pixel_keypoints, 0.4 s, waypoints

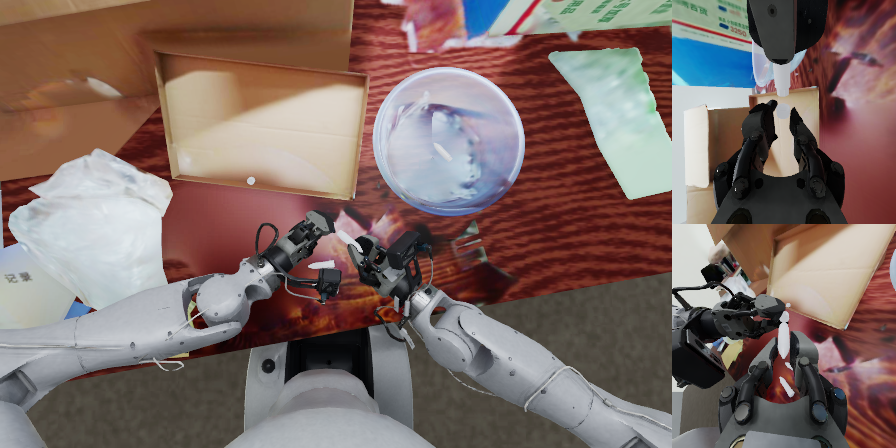R 36 43 660, -72 -62 32, 66 -48 57, 15. L -22 -1 681, 68 -57 46, -11 55 83, 15. Camera 850, 1 -10 -99

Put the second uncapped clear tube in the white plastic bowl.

R603520480552468510558460493 L427515527465472541463460567
